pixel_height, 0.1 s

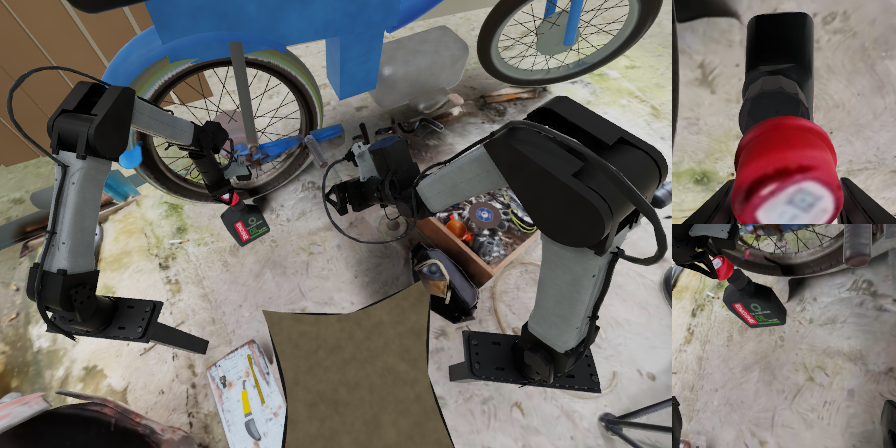R -11 588 417, -63 62 46, 75 34 57, 96. L -387 771 544, 0 100 -3, 50 -3 -87, 49. Camera 1034, -5 87 49, 100 6 0

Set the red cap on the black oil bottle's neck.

R345191446500500500501 L227197255502500499459
